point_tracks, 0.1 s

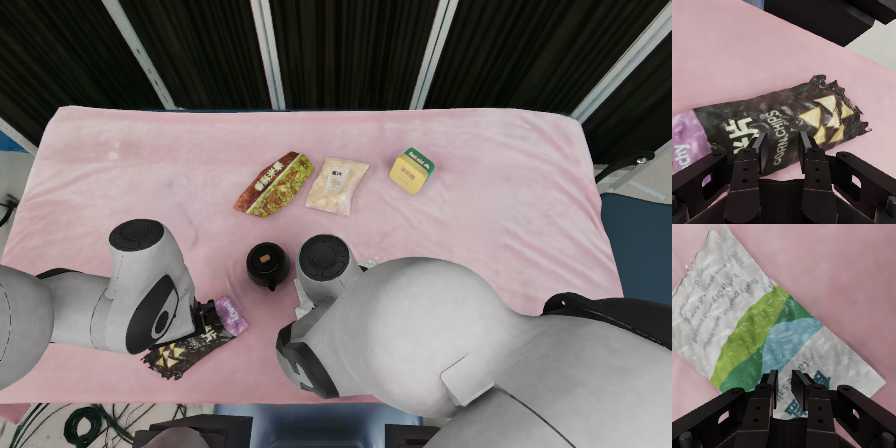R -13 156 831, 1 34 94, -50 81 -29, 14. L -300 220 785, -8 63 77, -92 24 -30, 28. Camera 851, 1 -39 -92
0: (328.5, 286.2, 0.718)
1: (334.2, 290.0, 0.836)
2: (326.1, 303.8, 0.826)
10: (173.7, 304.8, 0.692)
11: (175.7, 336.7, 0.778)
12: (200.2, 329.0, 0.792)

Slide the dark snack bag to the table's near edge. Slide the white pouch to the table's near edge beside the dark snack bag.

0: (330.1, 311.2, 0.714)
1: (336.9, 313.1, 0.830)
2: (328.6, 327.2, 0.820)
10: (180.9, 314.3, 0.692)
11: (181.0, 346.3, 0.775)
12: (206.0, 339.4, 0.789)
